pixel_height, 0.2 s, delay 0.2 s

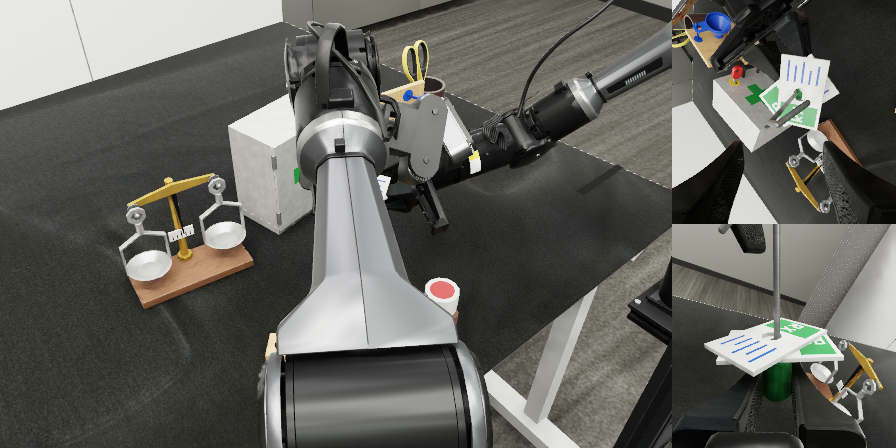R 29 447 601, -93 14 -34, -37 -39 85, 20. L 3 359 551, 2 74 67, -19 66 -72, 55. Camera 685, 0 64 77, 100 1 0

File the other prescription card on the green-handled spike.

R386169241493521502487 L323149335503488498501
